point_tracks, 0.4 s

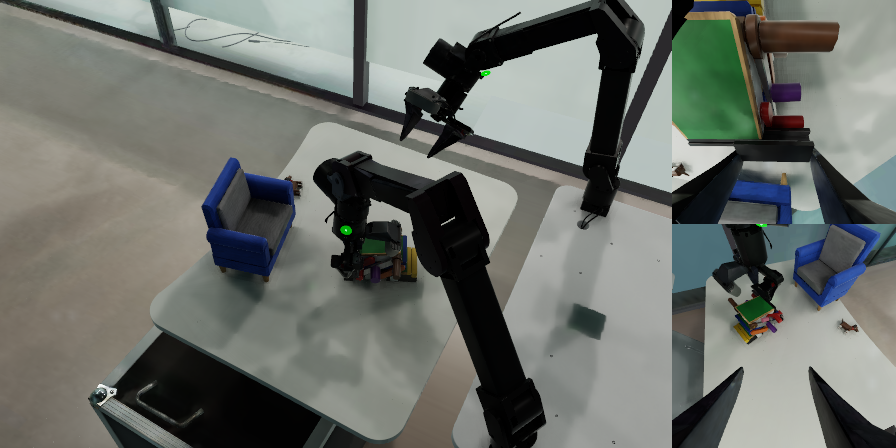R 170 -166 1264, -56 82 14, -68 -55 49, 74. L 22 70 1202, -2 66 75, -9 75 -66, 71. Camera 1024, 0 -66 -75
0: (450.5, 96.6, 1.247)
1: (434.0, 156.0, 1.241)
2: (400.6, 134.4, 1.287)
10: (349.1, 218.8, 1.112)
11: (345.1, 277.3, 1.172)
12: (348.6, 241.5, 1.232)

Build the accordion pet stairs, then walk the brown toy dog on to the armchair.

0: (450.4, 96.5, 1.248)
1: (433.8, 155.8, 1.241)
2: (400.6, 134.3, 1.287)
10: (349.4, 214.1, 1.118)
11: (345.4, 272.0, 1.179)
12: (348.7, 237.3, 1.237)
